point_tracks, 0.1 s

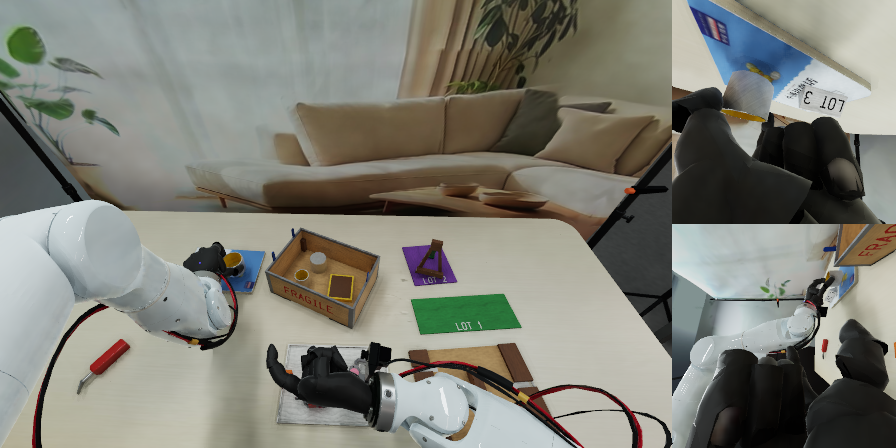R -67 210 538, -56 -27 79, 75 25 61, 66, tips -27 -112 202, -23 -192 198, -20 -127 109, -5 -129 101, 11 -125 93. L -286 110 812, 43 5 90, -82 -39 41, 51, tips -36 101 193, -34 164 190, -33 122 110, -15 126 104, -3 128 97. Camera 704, -1 -72 -70
0: (335.5, 390.5, 0.443)
1: (276.8, 342.9, 0.511)
2: (316.9, 343.3, 0.564)
3: (-0.027, -0.112, 0.202)
4: (-0.023, -0.192, 0.198)
5: (-0.020, -0.127, 0.109)
6: (-0.005, -0.129, 0.101)
7: (0.011, -0.125, 0.093)
10: (190.2, 268.9, 0.704)
11: (220.1, 259.2, 0.827)
12: (238.1, 271.0, 0.798)
13: (-0.036, 0.101, 0.193)
14: (-0.034, 0.164, 0.190)
15: (-0.033, 0.122, 0.110)
16: (-0.015, 0.126, 0.104)
17: (-0.003, 0.128, 0.097)

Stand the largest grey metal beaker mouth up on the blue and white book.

0: (335.5, 390.4, 0.443)
1: (276.1, 342.9, 0.510)
2: (317.4, 343.3, 0.564)
4: (-0.023, -0.191, 0.198)
7: (0.011, -0.125, 0.092)
10: (190.9, 269.3, 0.705)
11: (223.0, 260.7, 0.824)
12: (236.4, 269.6, 0.802)
13: (-0.036, 0.102, 0.193)
